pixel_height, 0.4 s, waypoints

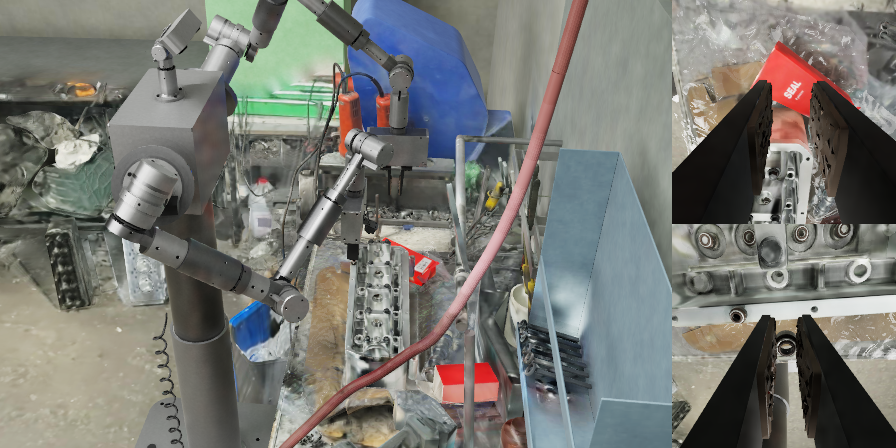R 40 1100 1492, 0 100 0, -12 0 -99, 10. L 149 1053 1698, 0 100 0, 100 0 -6, 19. Camera 1301, 0 56 83, 100 0 0

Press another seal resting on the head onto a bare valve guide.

R361260202500546500495 L395189248500500500499
